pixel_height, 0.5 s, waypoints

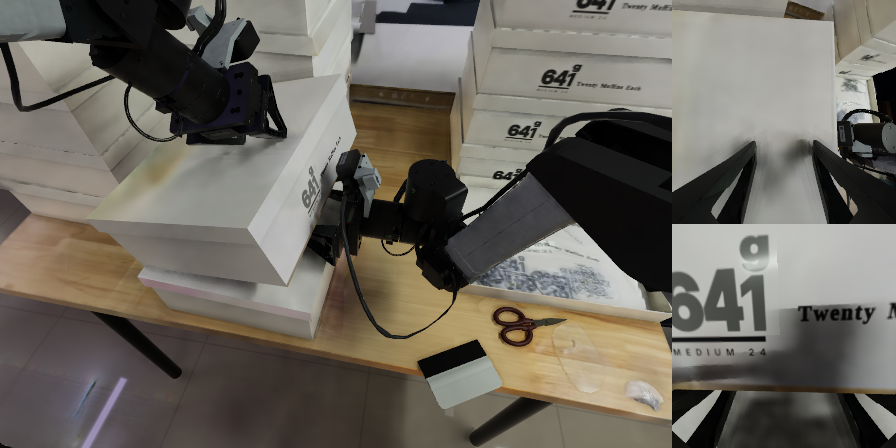R -54 399 365, -97 1 24, 24 3 97, 98. L -107 272 380, 37 81 45, 93 -29 -23, 60. Camera 553, -2 77 64, 100 3 0

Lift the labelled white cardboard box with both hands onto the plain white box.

R322225125497498476500 L233135309499506514515
